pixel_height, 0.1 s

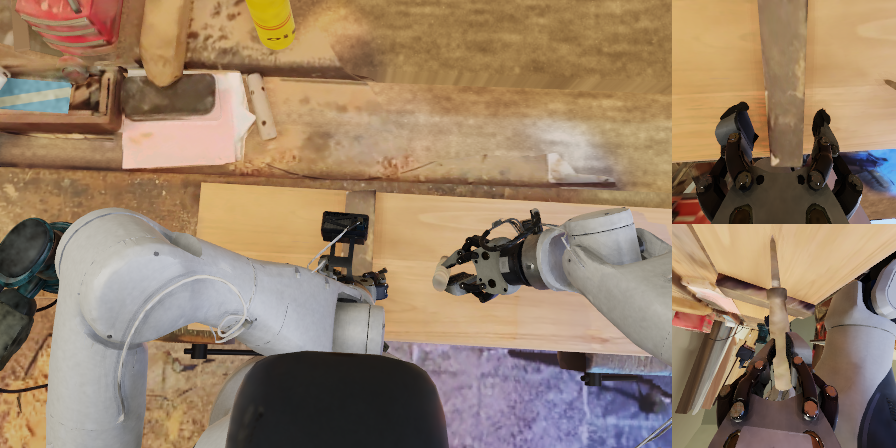R 164 984 96, -66 75 -1, 24 19 -95, 13. L 29 1079 105, 8 91 40, 100 -5 -8, 80. Camera 1194, 0 99 17, 100 0 0

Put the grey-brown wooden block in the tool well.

R452259210503499490487 L353274103500500500501
